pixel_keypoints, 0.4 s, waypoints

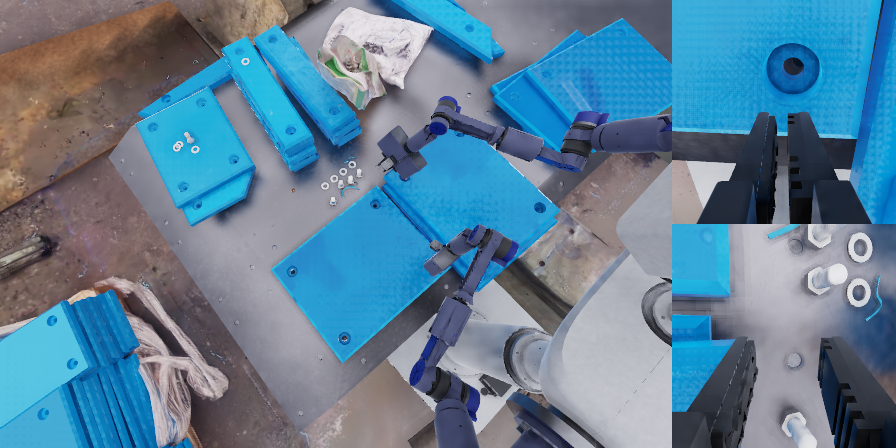R 165 -199 1151, -39 22 90, -61 -79 -7, 22. L 325 117 1065, -4 32 95, 77 -59 23, 4. Camera 1196, -1 -24 -97

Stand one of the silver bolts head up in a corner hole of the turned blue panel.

R574380512552408507551386513 L615541500605550501598559499
